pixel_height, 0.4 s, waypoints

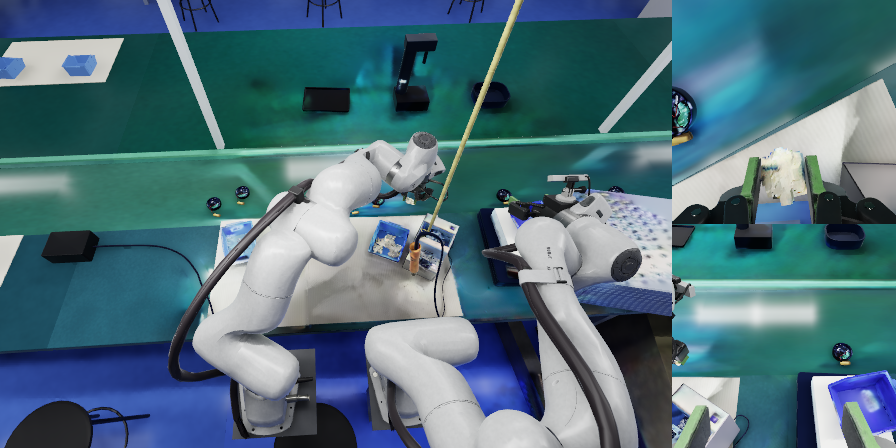R 520 786 561, -6 55 83, 100 0 7, 86. L 274 1064 759, 7 99 12, 91 -2 -40, 31. Camera 1176, 0 85 52, 100 0 0

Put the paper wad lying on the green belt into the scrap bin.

L395224105487499507469
